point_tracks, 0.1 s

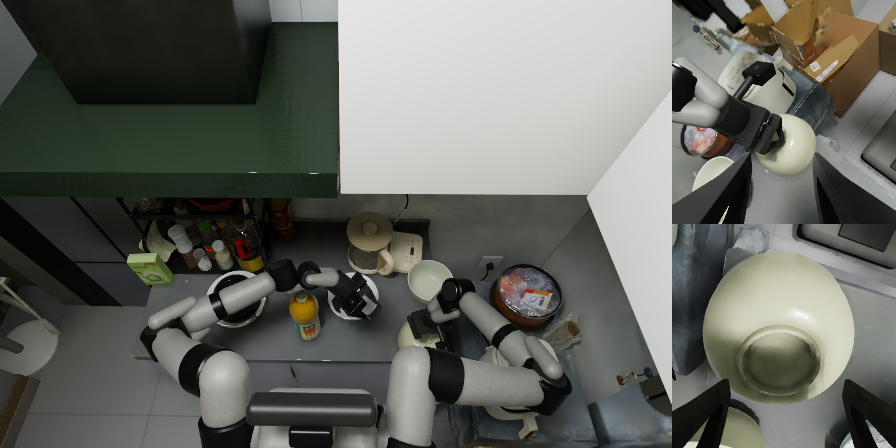R 266 313 1208, -1 57 82, -96 21 -16, 71. L 93 219 1027, 74 63 25, -66 75 3, 39. Camera 1290, -2 -56 -83
0: (434.6, 314.5, 1.109)
1: (440.3, 326.3, 1.215)
2: (411.7, 334.2, 1.201)
10: (337.9, 282.9, 0.996)
11: (365.3, 320.0, 1.027)
12: (380.8, 302.4, 1.026)

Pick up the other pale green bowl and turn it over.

0: (438.5, 309.5, 1.079)
1: (444.8, 322.1, 1.185)
2: (414.8, 329.8, 1.172)
10: (337.9, 282.9, 0.996)
11: (365.1, 320.3, 1.027)
12: (381.0, 302.2, 1.026)
